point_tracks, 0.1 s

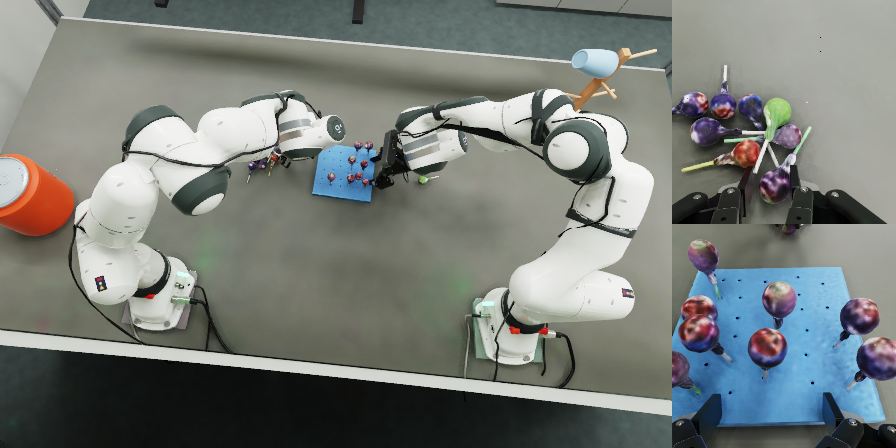R 117 -179 1327, -67 15 73, 16 -93 33, 84. L -181 -241 1340, -52 3 85, 44 -85 30, 34. Camera 1206, 2 -34 -94
0: (397.7, 162.7, 1.240)
1: (368.2, 185.5, 1.310)
2: (372.0, 158.5, 1.344)
10: (298.9, 147.3, 1.238)
11: (287.4, 148.2, 1.348)
12: (280.0, 160.6, 1.332)

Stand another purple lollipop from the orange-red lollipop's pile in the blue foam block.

0: (396.5, 165.2, 1.258)
1: (367.5, 187.9, 1.327)
2: (371.2, 161.2, 1.363)
10: (299.3, 147.8, 1.249)
11: (288.2, 149.7, 1.360)
12: (280.9, 161.9, 1.343)
